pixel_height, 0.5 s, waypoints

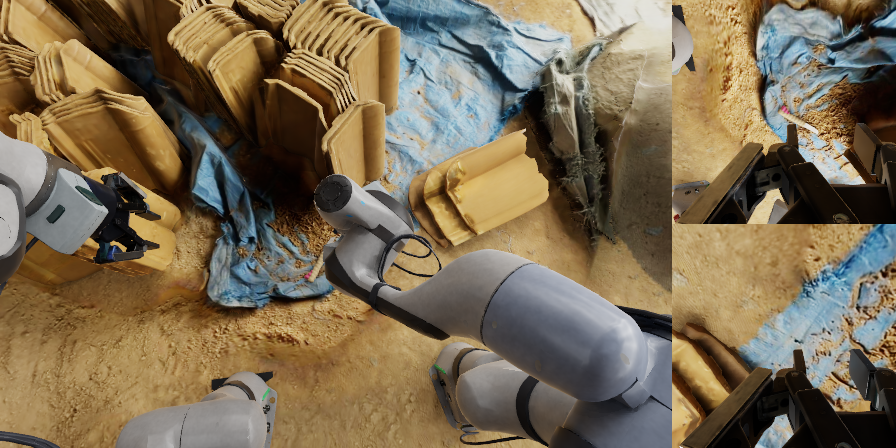R 85 838 237, 26 96 6, -95 25 17, 40. L -314 542 159, 17 99 2, -13 0 99, 49. Camera 1015, 0 95 30, 100 0 0

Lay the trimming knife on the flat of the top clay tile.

R319256120499536530501 L151232473500500500501
